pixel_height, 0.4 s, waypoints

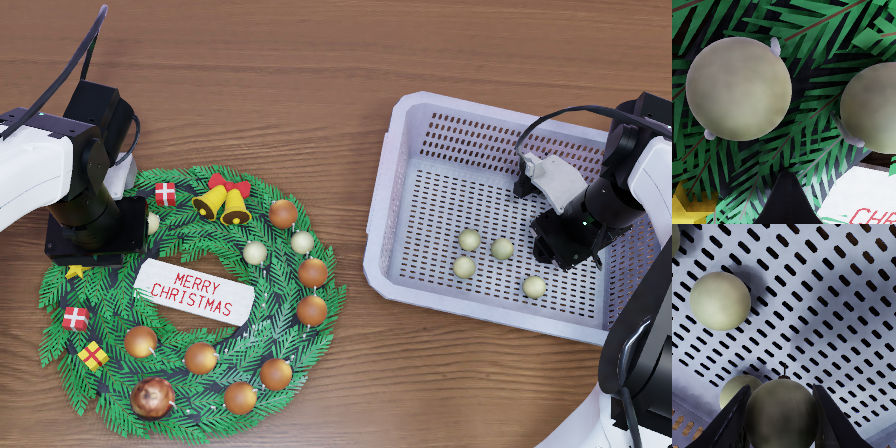R 350 775 325, -6 100 4, 84 3 53, 27. L -166 803 302, 10 99 -4, 99 -10 6, 0. Camera 833, 10 91 41, 99 -11 0

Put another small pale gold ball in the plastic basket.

R540248032508497502496 L117264016500500501500
